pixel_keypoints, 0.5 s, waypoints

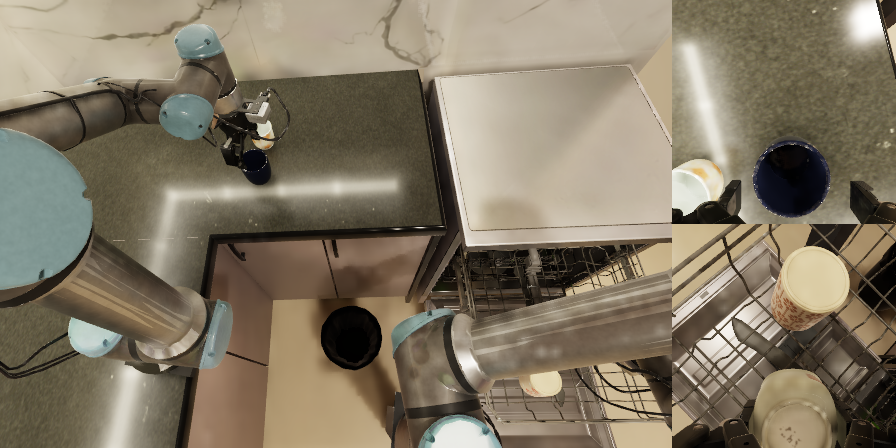R 661 324 917, -11 46 88, -71 -65 25, 63. L -216 -177 883, 7 45 89, -25 87 -42, 88. Camera 1662, -7 -44 -89

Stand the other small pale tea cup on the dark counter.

R747666482698671490691653460 L398339489406417491421367491
